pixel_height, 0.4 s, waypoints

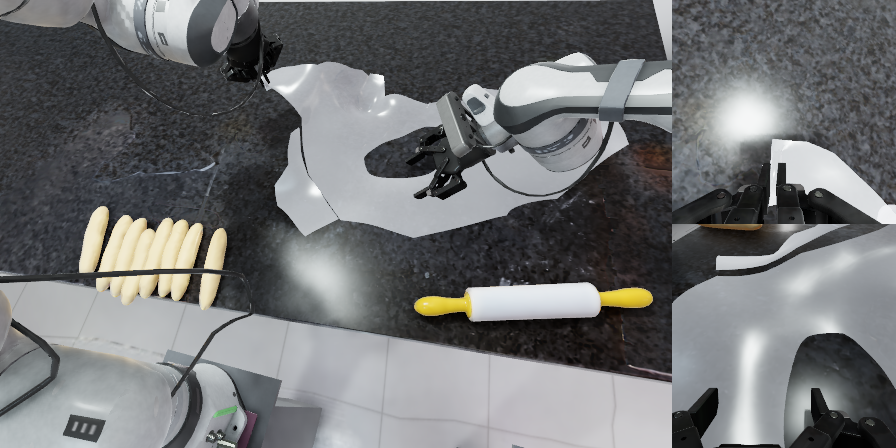R 73 697 434, -76 65 -9, -12 0 99, 81. L -229 570 629, -3 96 28, 87 -11 48, 9. Camera 717, -11 89 44, 99 13 0

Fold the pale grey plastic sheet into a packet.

R412179021499501501499 L269057198515512501492
